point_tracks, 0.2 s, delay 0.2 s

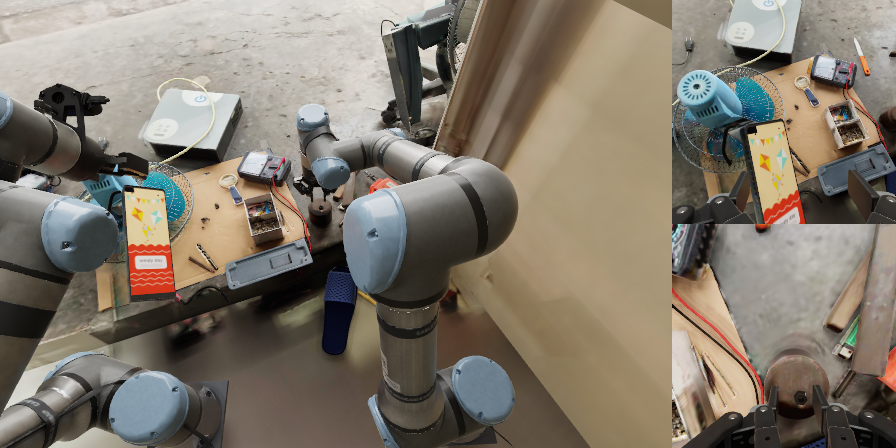R -53 -80 1073, 0 52 85, 100 -4 2, 34. L -412 -93 691, -2 10 99, 100 -3 2, 87. Camera 938, 0 -57 -82
0: (316.4, 171.3, 0.970)
1: (309.3, 197.5, 1.072)
2: (327.4, 196.8, 1.073)
10: (78.6, 158.2, 0.572)
11: (150.1, 174.9, 0.693)
12: (93.8, 176.6, 0.690)

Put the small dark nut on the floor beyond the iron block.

0: (317.7, 173.1, 0.971)
1: (310.4, 199.1, 1.073)
2: (328.5, 198.4, 1.074)
